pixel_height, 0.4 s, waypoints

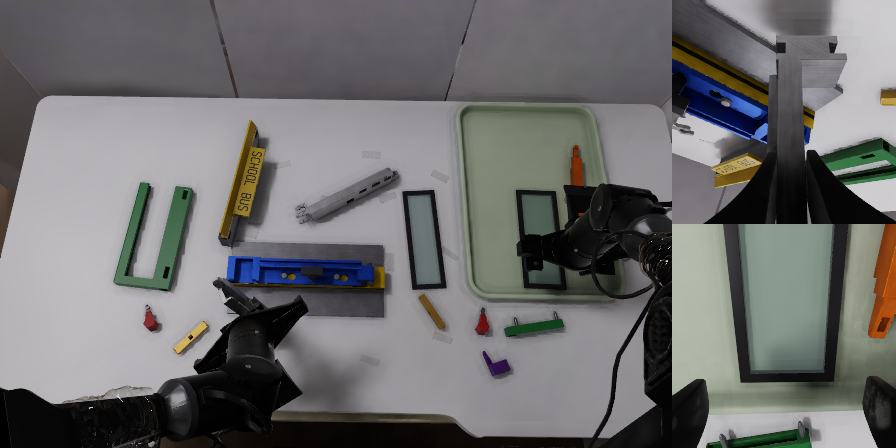R 360 869 280, -1 100 1, 100 1 -5, 81. L -112 810 179, -12 83 54, -85 20 -49, 14. Camera 929, 1 93 37, 100 -1 0

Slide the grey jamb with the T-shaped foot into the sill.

R556264059500500500501 L254305122514539517486
